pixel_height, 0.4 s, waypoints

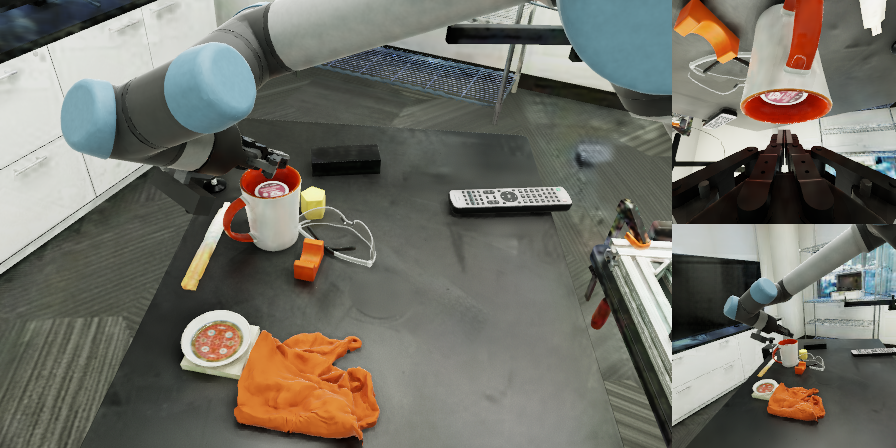R -82 434 652, 56 57 60, -73 0 68, 1. Camera 577, 1 65 76, 100 -1 0

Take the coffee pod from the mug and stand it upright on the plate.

R272159137500446499499
